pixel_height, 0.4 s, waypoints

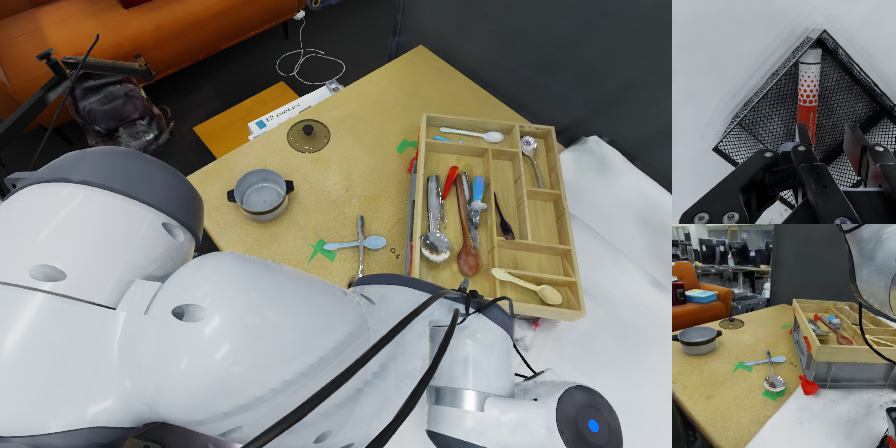R 239 730 -4, 0 100 0, -95 0 32, 31. Camera 791, 0 88 47, 100 0 0

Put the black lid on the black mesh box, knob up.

R440380149500501500516
